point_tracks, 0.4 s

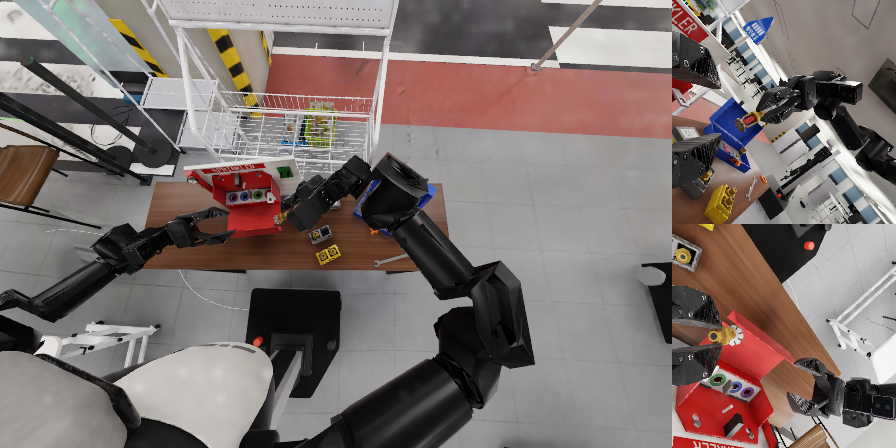R -137 -30 590, -66 26 70, -59 -76 -28, 16. L -305 -4 605, 98 -19 -3, 18 91 38, 49. Camera 854, 0 -26 -97
0: (312.3, 198.6, 0.506)
1: (291.5, 218.4, 0.595)
2: (283.0, 208.5, 0.585)
10: (190.3, 230.5, 0.609)
11: (234.7, 233.3, 0.618)
12: (225.7, 211.6, 0.592)

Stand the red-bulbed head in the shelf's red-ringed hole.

0: (307.5, 200.9, 0.526)
1: (276.3, 215.2, 0.590)
2: (272.5, 209.1, 0.583)
10: (187.2, 226.5, 0.621)
11: (230.8, 229.2, 0.630)
12: (221.6, 208.6, 0.602)
